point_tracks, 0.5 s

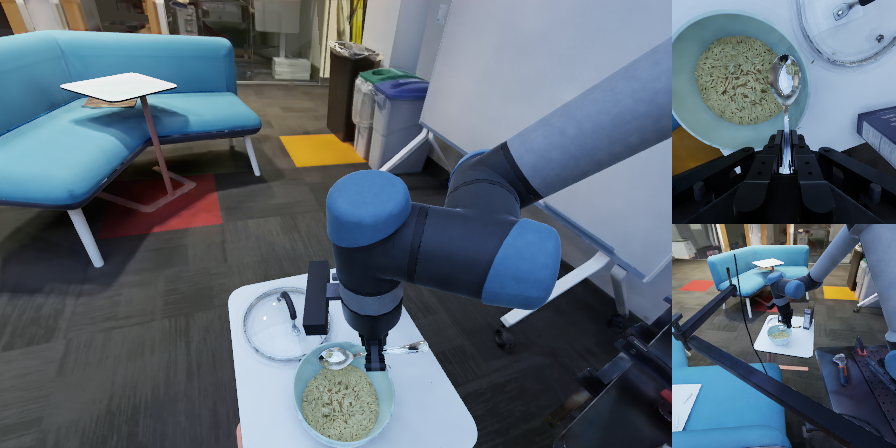R 58 186 491, 11 71 69, 2 -70 72, 7. Camera 543, 11 -80 -59
0: (371.7, 304.2, 0.408)
1: (374.7, 356.4, 0.481)
2: (373.6, 338.7, 0.501)

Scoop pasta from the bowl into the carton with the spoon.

0: (414.7, 287.1, 0.383)
1: (392.5, 350.6, 0.449)
2: (391.5, 337.5, 0.465)
